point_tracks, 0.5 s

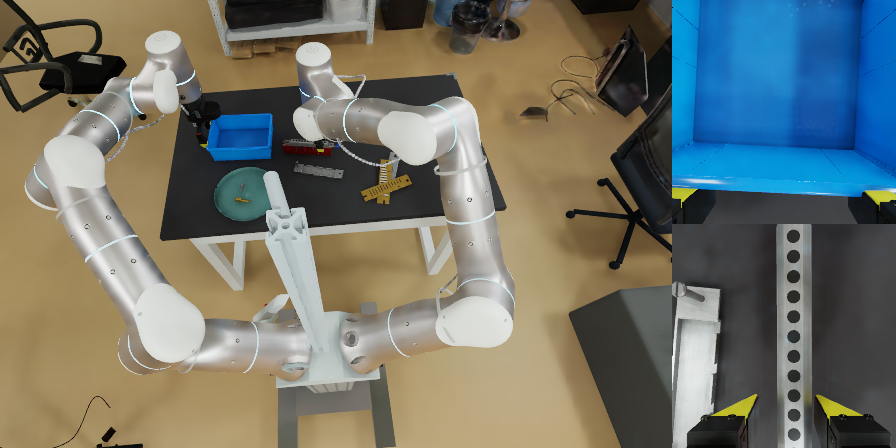R -51 -294 1283, 2 48 87, 10 -87 48, 36. L -480 -335 1299, 2 49 87, 6 87 -49, 85. Camera 1036, -2 -48 -88
0: (320.1, 119.8, 1.178)
1: (321.2, 150.0, 1.270)
2: (323.0, 138.4, 1.297)
10: (195.1, 109.0, 1.194)
11: (205.4, 144.6, 1.273)
12: (208.8, 123.7, 1.324)

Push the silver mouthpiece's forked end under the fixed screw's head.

0: (311.0, 118.2, 1.174)
1: (312.7, 148.7, 1.266)
2: (314.7, 136.8, 1.293)
10: (197.7, 109.1, 1.192)
11: (207.7, 144.8, 1.271)
12: (211.2, 123.8, 1.322)
